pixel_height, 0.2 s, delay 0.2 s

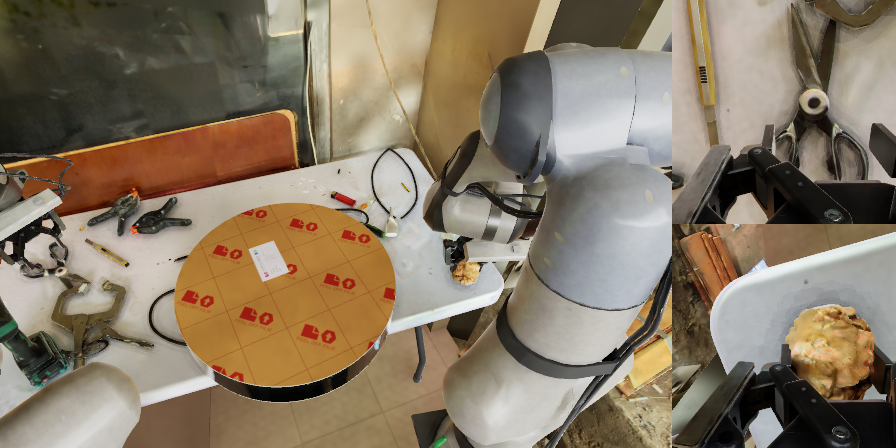R 317 832 630, 0 100 0, -100 0 -6, 59. L -686 805 642, 12 99 -8, -56 0 -83, 74. Camera 865, 0 73 68, 100 0 0

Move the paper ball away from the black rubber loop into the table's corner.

R466268033500500500460 L046256060500500500501
